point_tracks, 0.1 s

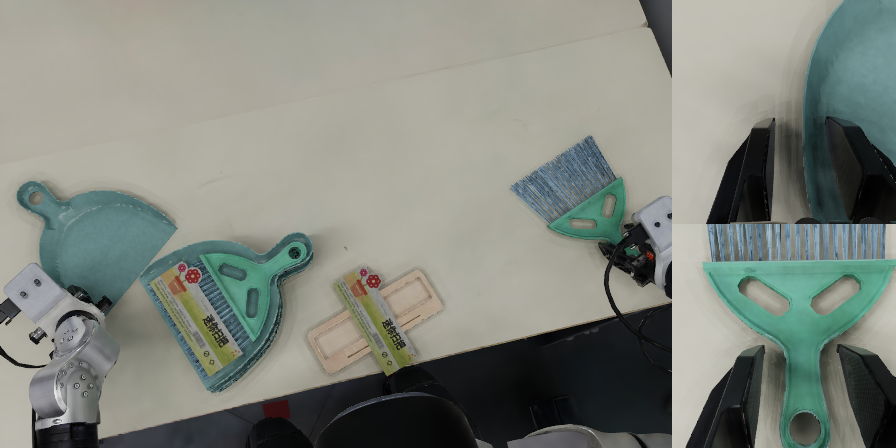R 378 19 949, -37 -34 86, 84 -53 16, 43. L -357 100 926, -48 -26 84, 71 -68 19, 29. Camera 937, 0 -27 -96
0: (690.8, 274.1, 0.845)
1: (600.3, 250.6, 0.944)
2: (636.6, 225.8, 0.953)
10: (78.4, 336.8, 0.825)
11: (77.1, 287.8, 0.931)
12: (47.8, 313.8, 0.921)

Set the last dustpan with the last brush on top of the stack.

0: (689.4, 275.1, 0.847)
1: (600.6, 251.3, 0.947)
2: (635.1, 227.9, 0.956)
10: (80.0, 337.5, 0.829)
11: (77.9, 289.8, 0.935)
12: (51.3, 313.6, 0.926)
